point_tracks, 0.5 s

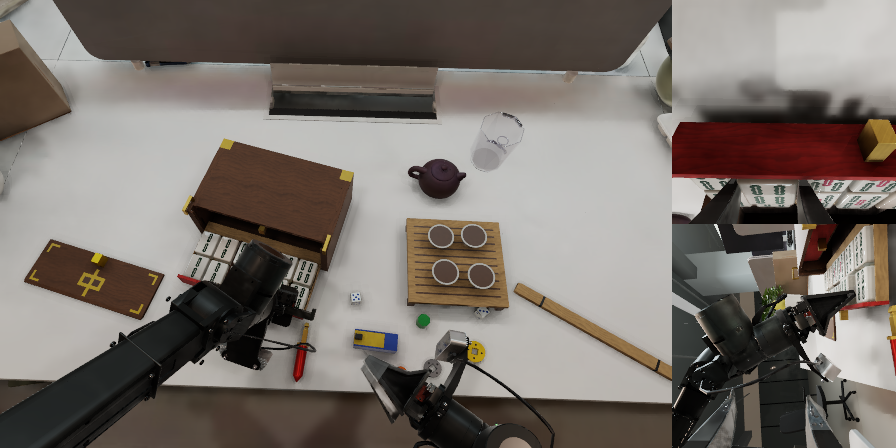R 47 192 570, -80 -52 29, -2 52 86, 43. L -106 117 721, 12 6 99, -96 -27 13, 33. Camera 750, 0 -44 -90
0: (451.0, 428.3, 0.535)
1: (373.3, 363.1, 0.543)
2: (369.1, 374.0, 0.597)
10: (250.3, 302.7, 0.602)
11: (258.1, 289.2, 0.724)
12: (287.5, 298.2, 0.718)

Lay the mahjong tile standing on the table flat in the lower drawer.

0: (457.7, 411.8, 0.544)
1: (371.2, 363.4, 0.550)
2: (373.8, 367.2, 0.608)
10: (247.8, 302.3, 0.589)
11: (252.0, 286.8, 0.713)
12: (290.4, 298.7, 0.704)
